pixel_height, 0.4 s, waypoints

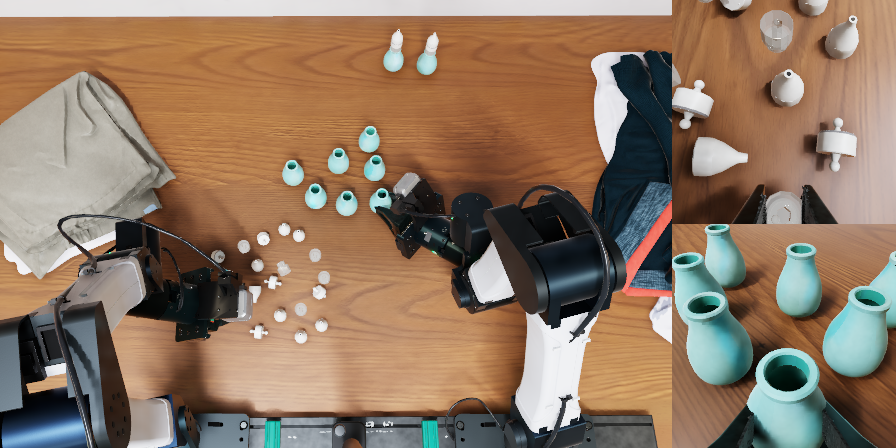R 87 885 346, -71 36 60, 65 3 76, 26. L -147 878 161, 64 77 1, 2 -1 -100, 18. Camera 908, 1 94 33, 100 -1 0

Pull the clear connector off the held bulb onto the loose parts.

R384204023500500500533 L237312030500500500520
